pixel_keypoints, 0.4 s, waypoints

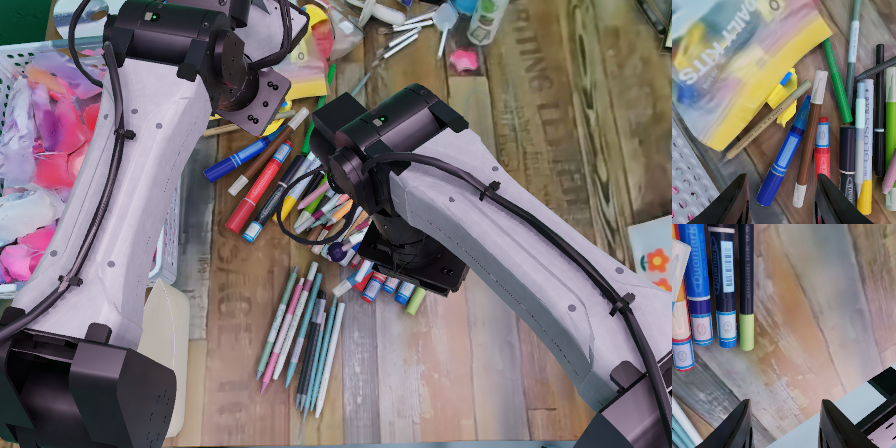R 100 55 612, 27 45 85, 86 29 -43, 33. L -97 -147 649, 7 -8 99, 85 53 -2, 34. Camera 723, 0 -31 -95

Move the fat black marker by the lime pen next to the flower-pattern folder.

R550525575553581559585603568 L437283637469322613442290613
